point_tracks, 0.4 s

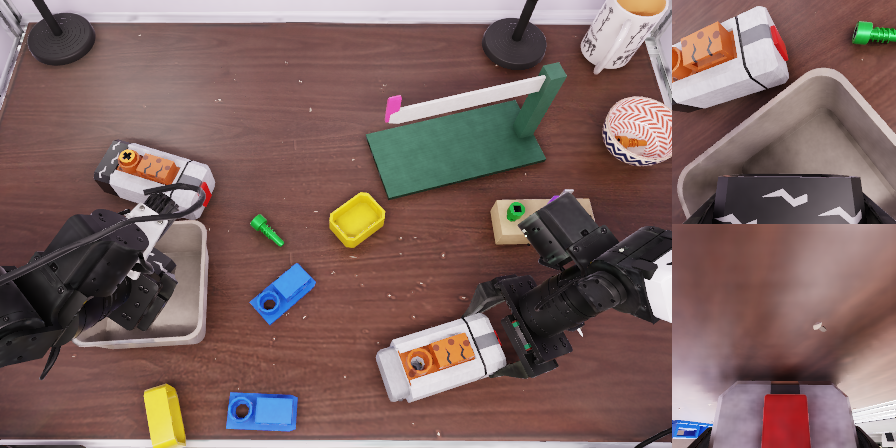R 192 154 686, -51 53 68, 35 85 -40, 75. L -242 49 663, 8 -18 98, 82 57 3, 73. Camera 723, 0 -43 -90
0: (559.4, 303.5, 0.605)
1: (468.8, 309.9, 0.705)
2: (502.9, 378.9, 0.668)
10: (90.3, 293.0, 0.546)
11: (172.8, 284.7, 0.665)
12: (110.3, 242.6, 0.662)

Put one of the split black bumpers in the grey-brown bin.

0: (559.4, 303.5, 0.605)
1: (475.9, 324.3, 0.697)
2: (495.2, 363.2, 0.676)
10: (93.5, 288.7, 0.553)
11: (158.6, 271.0, 0.673)
12: (124.1, 248.0, 0.670)
